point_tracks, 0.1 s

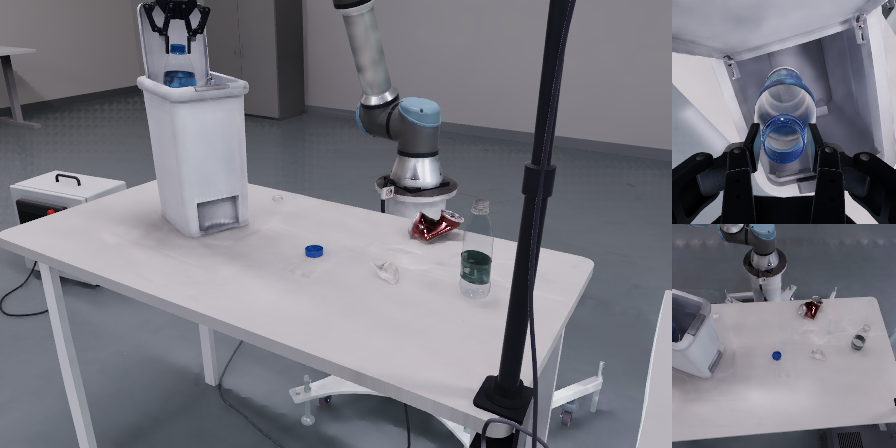R -345 -384 1283, -9 90 43, 95 -6 31, 41. Camera 536, 0 -93 -38
0: (176.4, -10.5, 1.232)
1: (163.6, 47.8, 1.274)
2: (192.3, 48.8, 1.293)

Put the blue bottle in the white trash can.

0: (172.6, 14.8, 1.250)
1: (172.0, 71.7, 1.302)
2: (181.7, 71.5, 1.308)
